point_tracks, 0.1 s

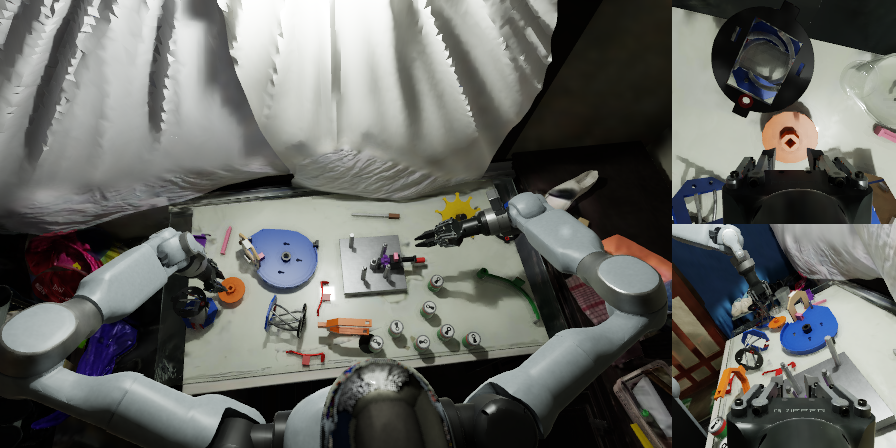R 234 50 1127, -91 28 32, 9 -61 79, 25. L -339 182 1196, 17 40 90, -32 -84 44, 38. Camera 1230, 0 -46 -89
0: (461.0, 229.9, 1.089)
1: (419.1, 246.6, 1.109)
2: (417.9, 236.5, 1.145)
10: (205.2, 272.6, 1.089)
11: (221.8, 275.7, 1.209)
12: (225.6, 293.1, 1.184)

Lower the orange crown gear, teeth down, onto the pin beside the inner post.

0: (461.0, 230.0, 1.089)
1: (419.1, 246.7, 1.110)
2: (417.9, 236.6, 1.145)
10: (205.2, 273.0, 1.089)
11: (221.7, 276.1, 1.210)
12: (225.7, 293.6, 1.184)
